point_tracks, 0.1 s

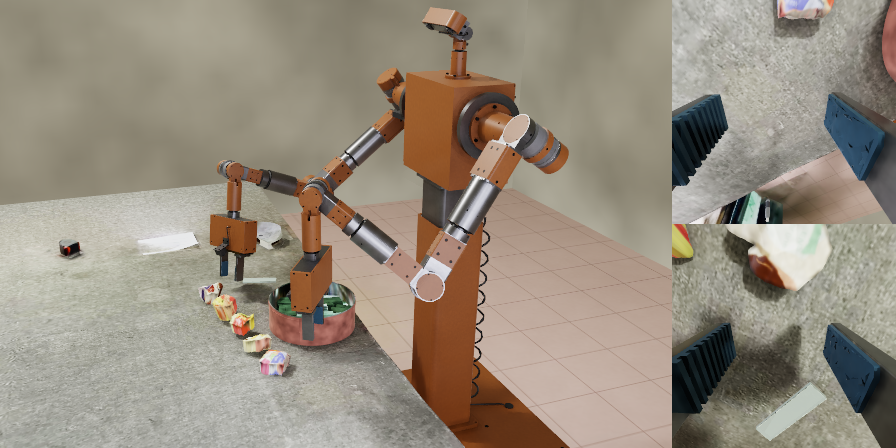R -292 139 2042, -5 99 14, -70 -14 70, 60. L -49 220 1578, 1 94 34, 26 -33 91, 65. Camera 888, 0 -94 -34
0: (233.0, 231.4, 2.025)
1: (240.2, 276.5, 2.014)
2: (223.0, 271.2, 2.069)
10: (312.2, 275.0, 1.537)
11: (318.9, 317.2, 1.617)
12: (307.5, 335.2, 1.540)

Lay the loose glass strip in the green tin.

0: (240.7, 230.0, 2.039)
1: (246.1, 275.1, 2.031)
2: (234.2, 268.0, 2.097)
10: (312.2, 275.0, 1.537)
11: (318.9, 317.0, 1.617)
12: (307.3, 335.2, 1.540)
